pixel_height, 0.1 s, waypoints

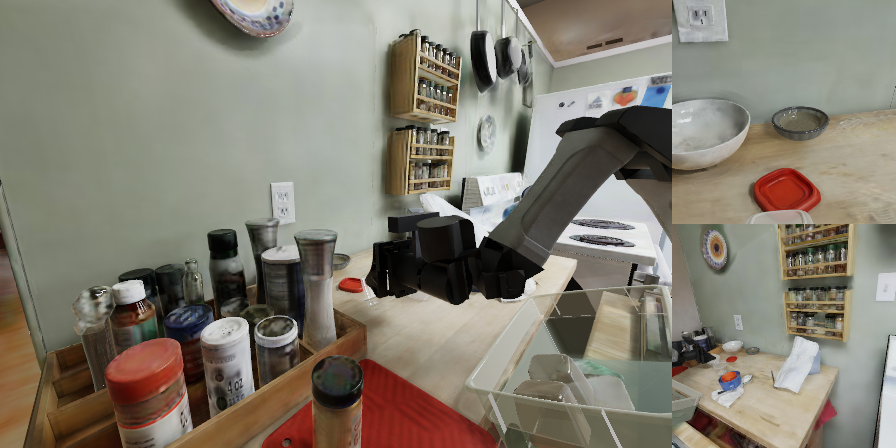R 87 225 510, -46 10 88, 89 -1 46, 48. Camera 289, 0 20 98, 100 1 0

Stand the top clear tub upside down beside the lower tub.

R381285052506503502490
